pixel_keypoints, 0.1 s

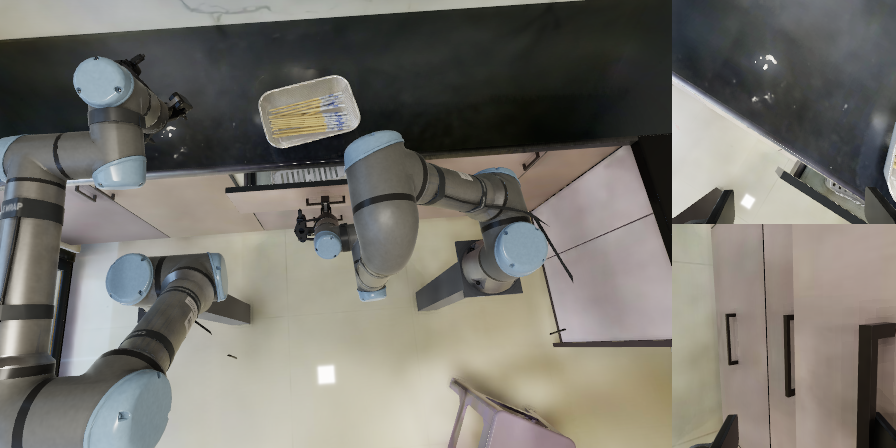R -33 -37 1351, -3 -31 95, -6 -95 -32, 88. L -384 -219 890, -11 -2 99, 80 -60 7, 87. Camera 1095, -1 -30 -95

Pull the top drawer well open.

R493541477493543479491499479 L368367559394365554365416548
